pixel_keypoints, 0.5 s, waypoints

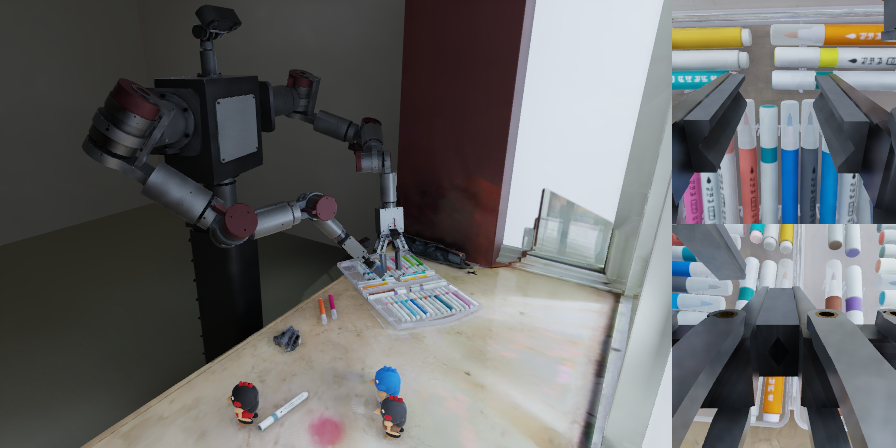R 133 152 1411, 61 59 53, 43 32 -85, 0. L 180 143 1471, 6 98 17, -94 11 -31, 40. Camera 687, 0 -94 -34

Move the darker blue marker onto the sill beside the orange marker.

R521543499542572500546576500 L553512500547567501562563499
